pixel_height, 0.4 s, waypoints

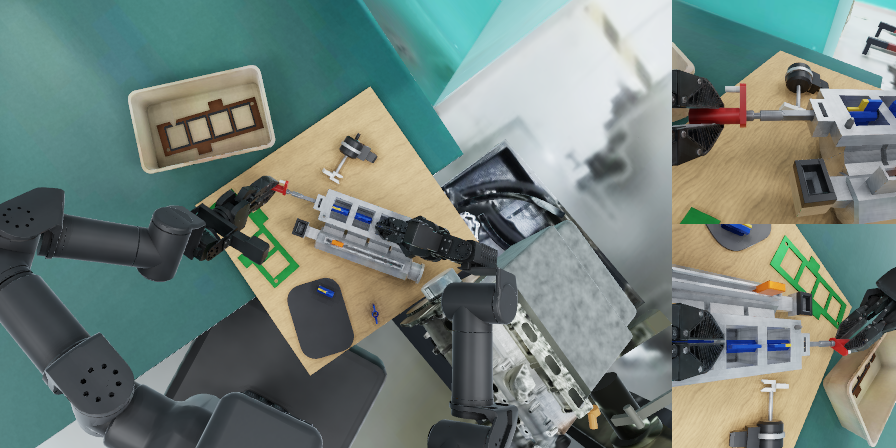R 101 1411 63, -67 70 24, 34 1 94, 4. L -148 1436 153, 55 66 51, -24 71 -66, 16. Camera 1532, 0 100 5, 100 0 0

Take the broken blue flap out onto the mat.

R384225120500500498496 L262183096499499500484
